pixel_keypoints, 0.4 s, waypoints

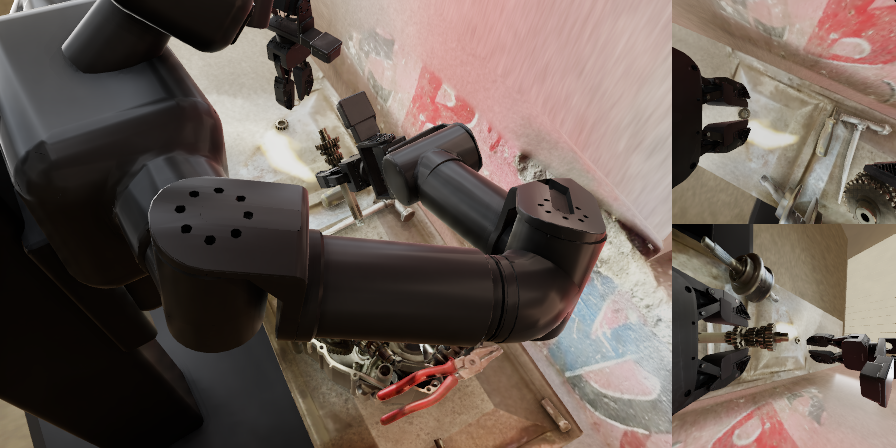R 2 -109 1005, -38 -9 92, 85 -44 30, 40. L -91 -285 1148, 3 57 82, -62 65 -43, 24. Camera 905, 0 -56 -83

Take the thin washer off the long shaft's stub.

R526418500497422506506416494 L456277542457341545463333536
